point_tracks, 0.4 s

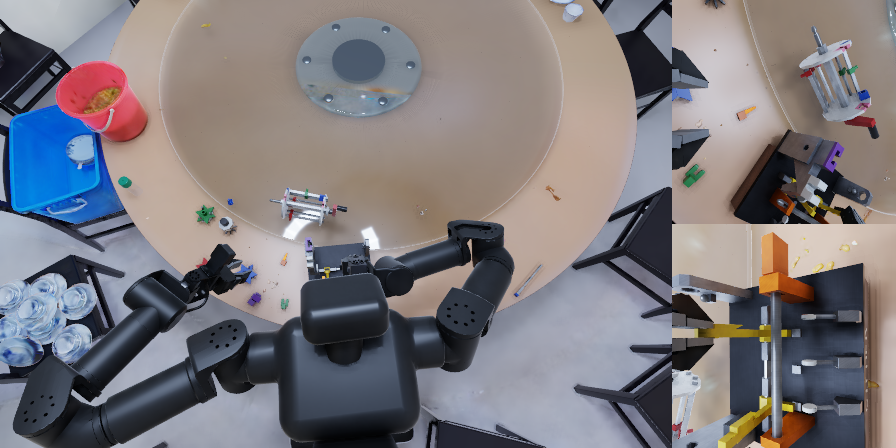R 55 116 1115, -3 -15 99, -100 9 -2, 8. L -289 139 1058, 42 -11 90, 70 67 -25, 37. Camera 1258, -2 -33 -94
0: (356.1, 270.0, 0.997)
1: (357.2, 259.3, 1.116)
2: (348.5, 260.0, 1.115)
10: (213.1, 279.2, 0.950)
11: (248.0, 275.7, 1.051)
12: (236.3, 262.8, 1.065)

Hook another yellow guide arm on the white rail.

0: (356.3, 268.6, 0.991)
1: (357.0, 263.4, 1.111)
2: (349.7, 264.0, 1.111)
10: (213.0, 279.3, 0.950)
11: (248.1, 275.9, 1.051)
12: (236.1, 262.7, 1.065)
